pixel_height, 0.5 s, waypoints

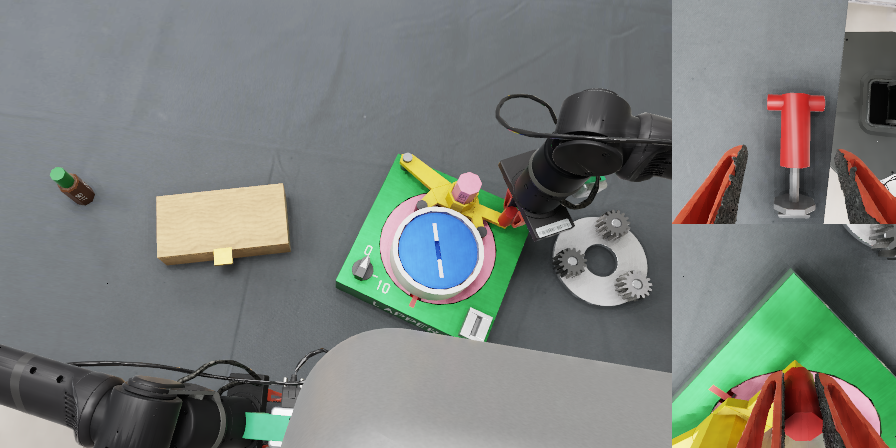R 239 685 242, 1 100 0, 32 0 -95, 18. L -73 722 -24, 46 89 -3, -7 0 -100, 47. Camera 787, 0 95 32, 100 0 0

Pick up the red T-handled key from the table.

R525179104504463493493 L282425024500500499499
